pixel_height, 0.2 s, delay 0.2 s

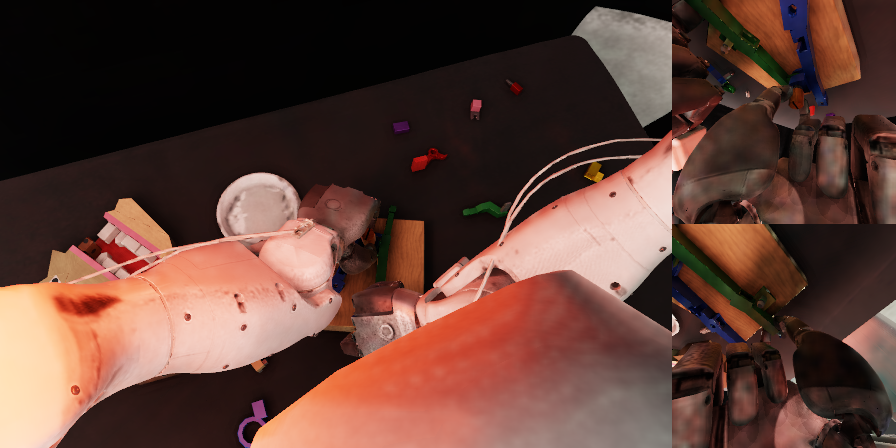R 55 750 131, -5 96 26, 99 8 -11, 10, tips -47 -84 193, -46 -102 194, -28 -77 96, -8 -81 89, 9 -88 81. L 49 718 263, 26 96 9, -4 -9 100, 16, tips -50 80 192, -49 106 193, -29 79 95, -10 81 92, 9 87 82. Camera 801, 0 93 37, 100 0 0

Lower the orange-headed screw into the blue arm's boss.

R375333051500500500490t500500500 L370238083500542500484t501501499
